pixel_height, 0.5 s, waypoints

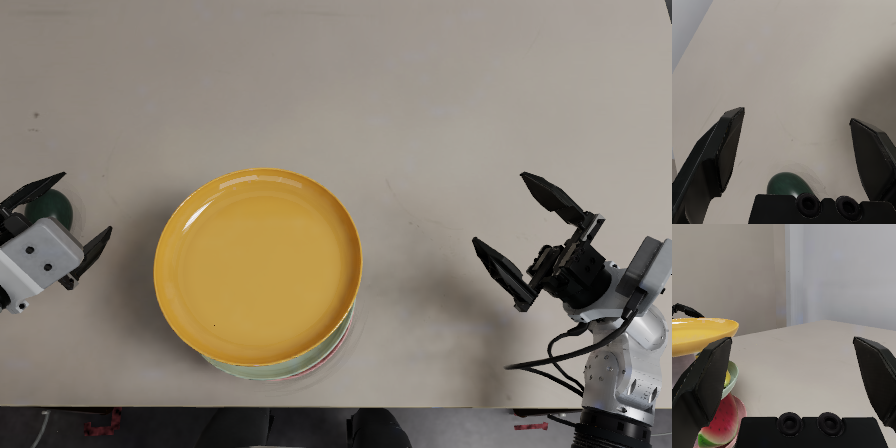R 161 467 196, -74 -35 58, 62 2 79, 81. L -275 532 230, 38 41 83, 47 69 -56, 70. Camera 685, 0 93 37, 100 0 0

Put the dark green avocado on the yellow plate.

R507213218500500500501 L051214098473440448506
